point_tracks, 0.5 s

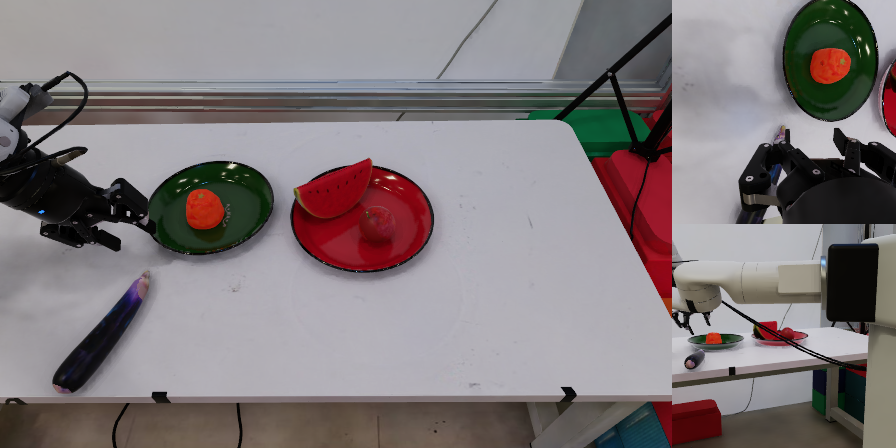R -301 18 689, 39 43 81, 90 -38 -23, 63. Camera 627, -2 -65 -76
0: (63.1, 197.2, 0.591)
1: (111.3, 246.3, 0.698)
2: (155.9, 225.3, 0.679)

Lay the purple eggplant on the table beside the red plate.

0: (68.4, 227.9, 0.572)
1: (106.4, 275.9, 0.677)
2: (155.3, 269.7, 0.655)
